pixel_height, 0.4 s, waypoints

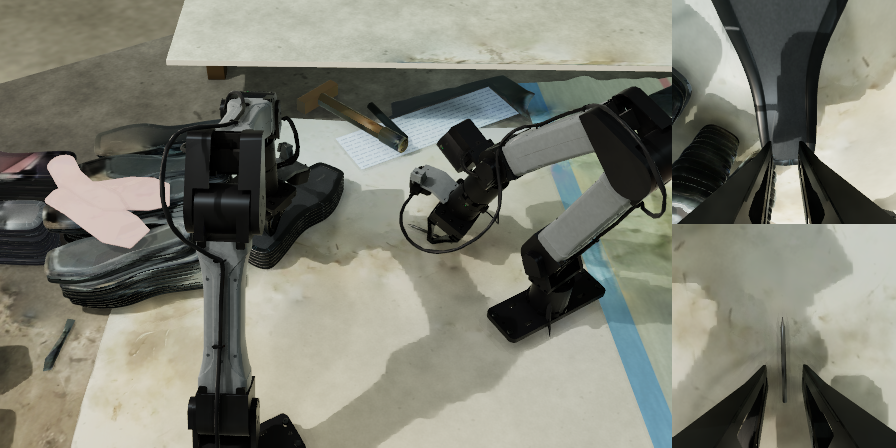R 183 973 936, -36 91 22, 53 0 85, 39. L -123 927 905, 0 100 0, 82 0 -57, 29. Camera 994, 0 71 70, 100 0 0

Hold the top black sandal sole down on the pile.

R438235012499500499499 L263232055497499501499
